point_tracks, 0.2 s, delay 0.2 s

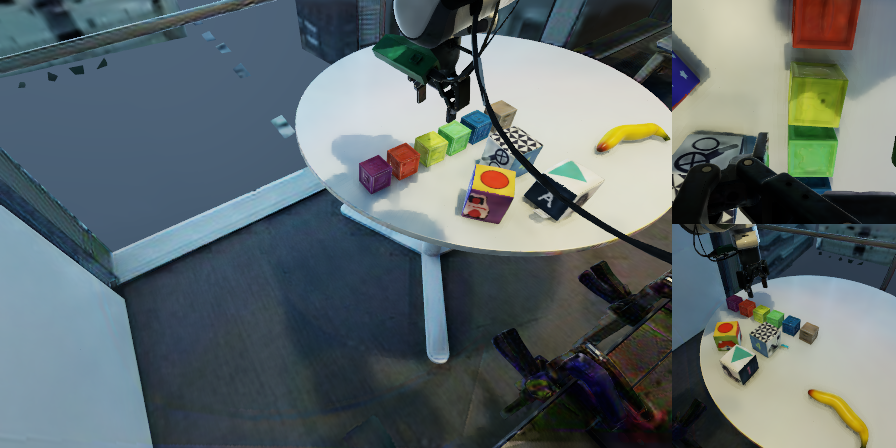R 212 -240 688, 21 54 81, -51 -65 57, 88. Camera 526, -6 -63 -78
0: (438.0, 57.0, 0.590)
1: (453.7, 123.3, 0.657)
2: (418.8, 100.5, 0.718)

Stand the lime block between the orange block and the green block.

done
